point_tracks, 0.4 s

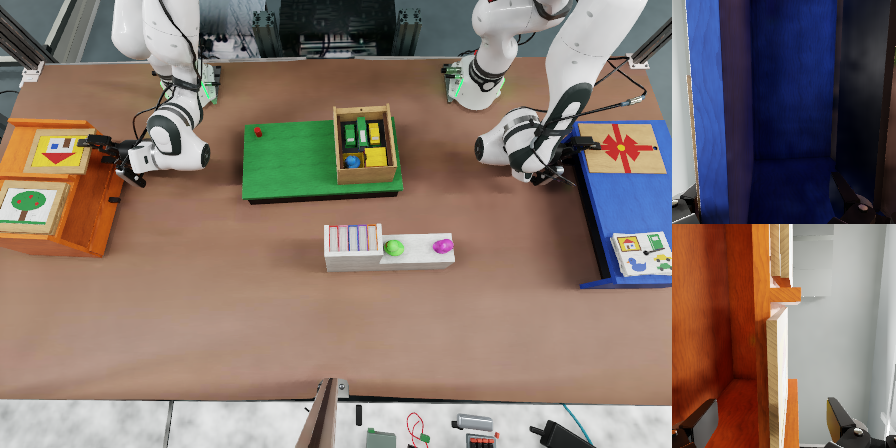R -717 -211 986, -100 -5 8, -6 -31 -95, 89. L 765 -212 1030, 99 3 13, -14 32 94, 89. Camera 1049, -1 -32 -95
0: (129.4, 152.9, 0.977)
1: (103.6, 160.7, 1.038)
2: (75.5, 141.5, 0.934)
10: (551.3, 152.3, 1.014)
11: (572.7, 163.4, 1.081)
12: (602.6, 145.0, 0.979)

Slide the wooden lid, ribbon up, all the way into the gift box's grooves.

0: (128.0, 155.3, 0.977)
1: (100.4, 163.2, 1.033)
2: (73.3, 143.9, 0.929)
10: (550.2, 152.8, 1.017)
11: (570.6, 164.2, 1.086)
12: (600.9, 146.2, 0.984)
